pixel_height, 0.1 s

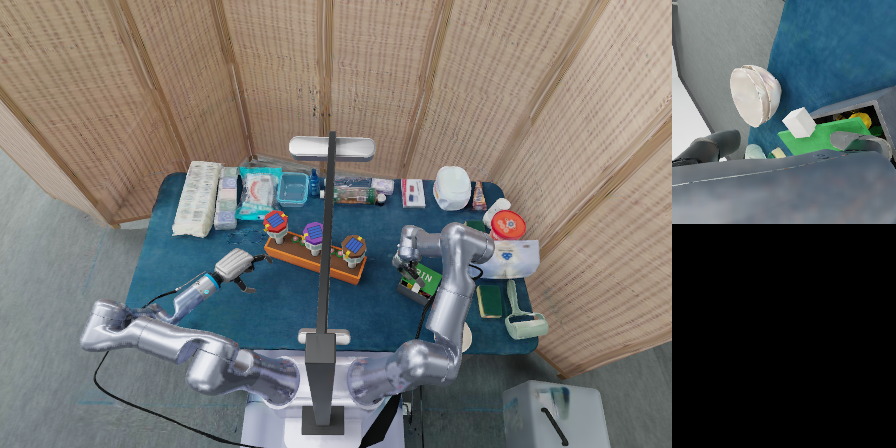R 286 1193 516, 43 66 -62, -29 74 60, 77, tips -16 82 136, -22 150 134, -28 82 85, -45 82 78, -63 85 72. L -205 1159 511, 69 71 -11, 45 -31 84, 89, tips 0 72 140, 10 153 148, 16 84 79, 34 89 74, 51 88 66. Camera 1331, 2 85 52, 100 -3 0

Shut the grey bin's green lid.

R415283128499500504498t500500500i500500500m500500500l500500500 L260276172500500500505t500501500i500499500l500500500
